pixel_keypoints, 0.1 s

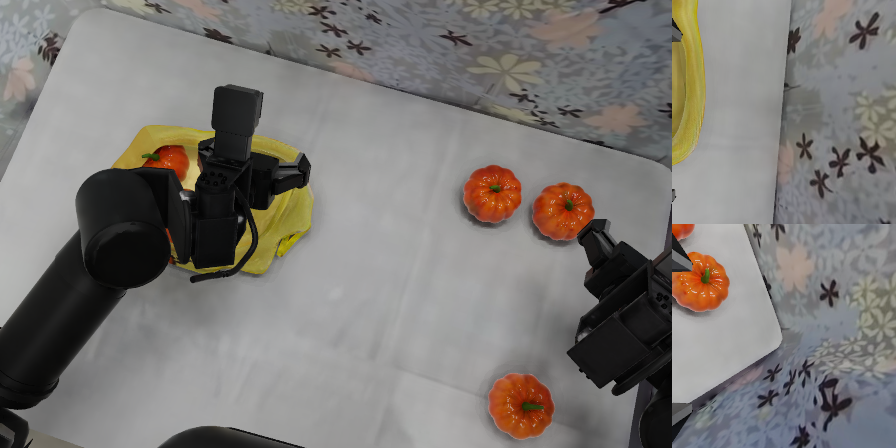R 365 36 691, 47 -32 82, 74 65 -17, 95. L -100 -102 781, 15 -46 87, 98 22 -5, 103. Camera 850, 0 -26 -97

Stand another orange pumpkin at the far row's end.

R793606500758496501839592499 L358442507426393509335383503
